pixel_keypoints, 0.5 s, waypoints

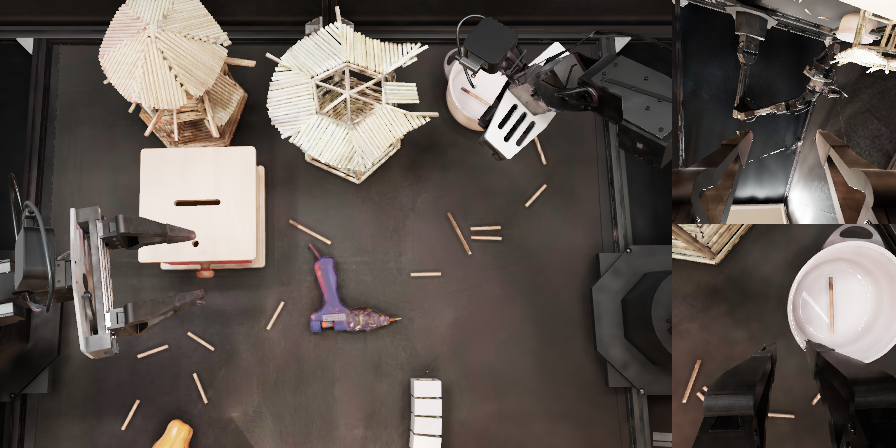R 205 -145 806, -27 -3 96, 61 -78 14, 21. L -153 43 626, 98 -17 13, -20 -91 36, 58. Camera 871, 1 -16 -99

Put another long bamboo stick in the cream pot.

R664522548614512545642489541 L236593500350510500359615500
